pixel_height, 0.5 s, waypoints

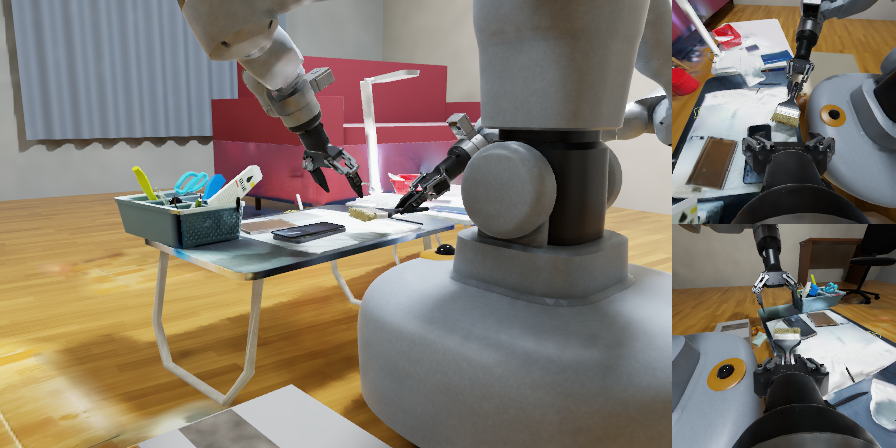R 141 206 1174, -76 56 -34, -40 1 92, 26. L 18 162 1098, 42 83 36, 65 0 -76, 101. Camera 259, 0 20 98, 100 0 0

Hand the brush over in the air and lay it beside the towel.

R393208062500480501474 L355196096505502494501
